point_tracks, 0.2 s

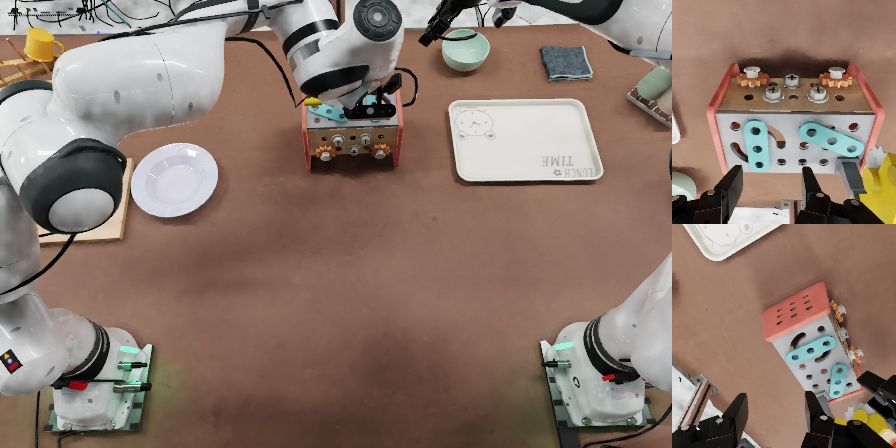R 192 -395 955, -35 27 90, -42 82 -40, 52. L 60 -277 999, 0 4 100, -100 3 0, 52. Camera 1049, -2 -44 -90
0: (464.3, -10.4, 0.847)
1: (435.4, 20.4, 0.969)
2: (423.6, 43.2, 0.941)
10: (367.7, 75.3, 0.879)
11: (347.2, 95.7, 0.999)
12: (380.7, 94.6, 0.999)

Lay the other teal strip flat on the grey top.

0: (464.3, -10.4, 0.847)
1: (435.4, 20.4, 0.970)
2: (423.6, 43.2, 0.941)
10: (368.8, 75.4, 0.881)
11: (348.3, 95.7, 1.001)
12: (381.7, 94.7, 1.001)
